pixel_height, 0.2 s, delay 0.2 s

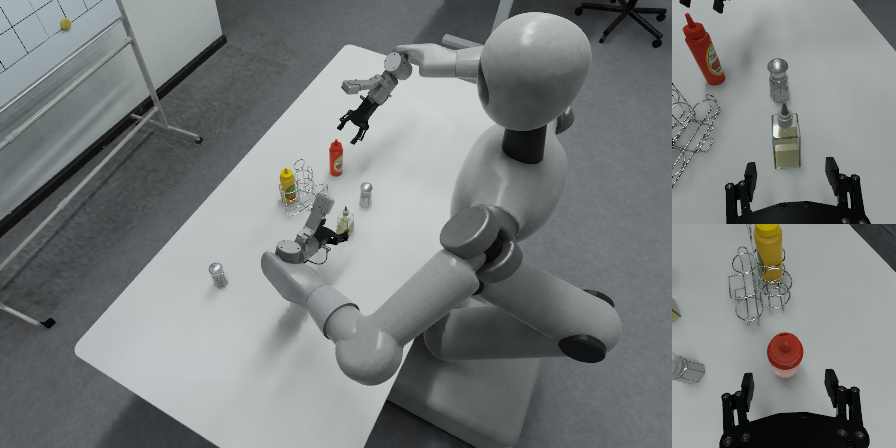R 40 1075 1136, -60 70 -38, -54 -1 84, 70. L -5 1111 785, 45 50 74, 85 0 -52, 69. Camera 1232, 0 81 58, 100 0 0

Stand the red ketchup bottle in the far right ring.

R352134150500501498501 L334228122500500500501
